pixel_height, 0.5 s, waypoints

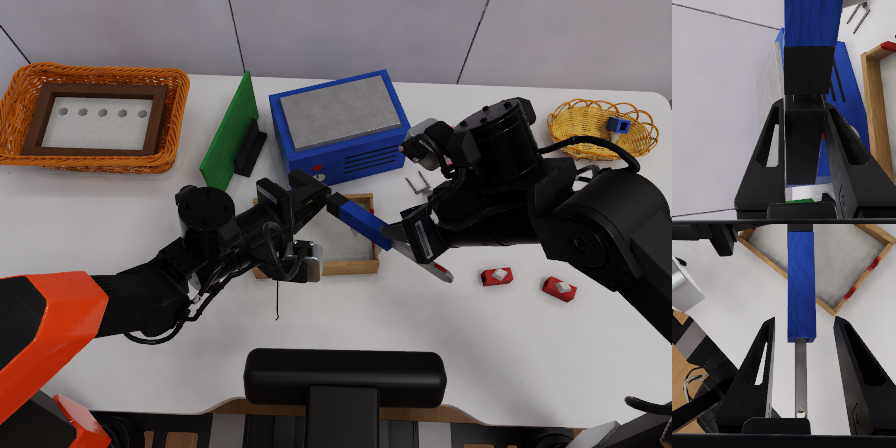R 82 528 241, -56 78 29, 72 28 64, 35. L -11 594 310, 74 27 62, 1 91 -40, 22. Camera 744, 2 91 41, 100 -2 0

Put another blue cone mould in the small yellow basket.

R382236181500499500501 L320196150500500500478
